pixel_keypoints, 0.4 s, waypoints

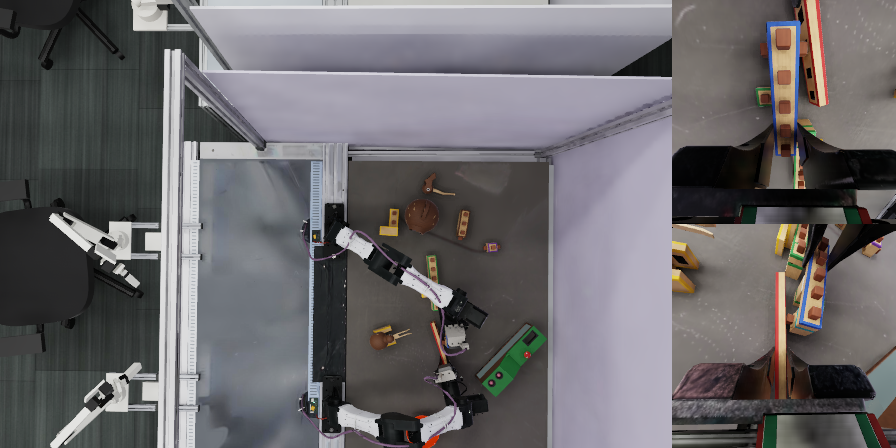R 376 466 1955, -16 -86 49, 92 -31 -23, 16. L 386 308 1937, 5 50 86, -100 10 1, 31. Camera 2009, -3 -2 -100

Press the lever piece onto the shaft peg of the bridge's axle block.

R616750498604700496610698497 L616613500608633500615633500
